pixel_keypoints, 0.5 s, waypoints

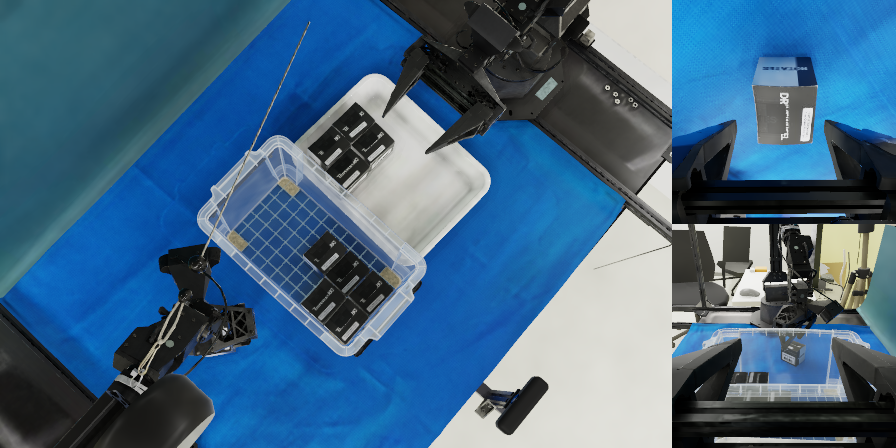R 102 -130 970, -68 71 -16, -73 -67 11, 70. L -197 177 1151, -1 23 97, 99 -16 4, 69. Camera 1230, 0 -20 -98

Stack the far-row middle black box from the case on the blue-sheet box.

R634263500 L354650426400653434337667434
